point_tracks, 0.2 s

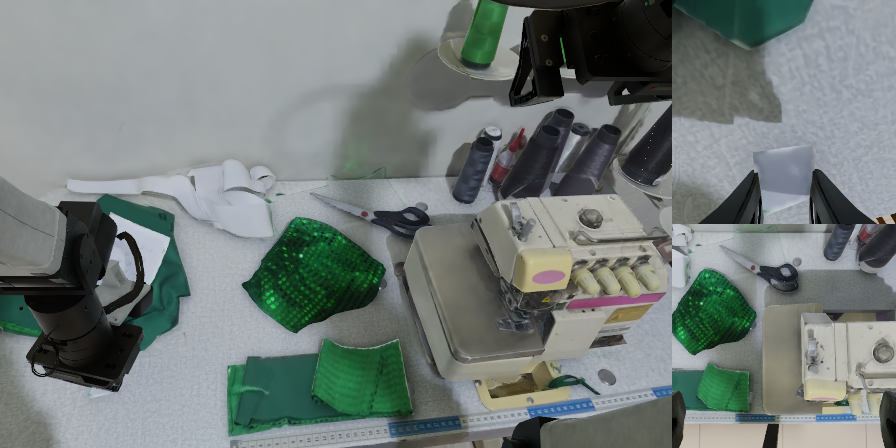R 210 -119 456, -17 21 96, 98 -5 18, 98. L -280 187 615, -11 67 73, 98 21 -5, 26. Camera 656, 10 -67 -73
0: (678.9, 9.3, 0.341)
1: (509.5, 92.0, 0.446)
2: (627.6, 92.0, 0.467)
10: (78.0, 327.3, 0.527)
11: (122.6, 383.1, 0.614)
12: (86.1, 374.7, 0.616)

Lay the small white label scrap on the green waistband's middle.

0: (678.9, 9.3, 0.341)
1: (509.3, 92.0, 0.446)
2: (627.8, 92.0, 0.467)
10: (119.1, 329.0, 0.532)
11: (154.4, 383.2, 0.619)
12: (125.6, 378.8, 0.619)
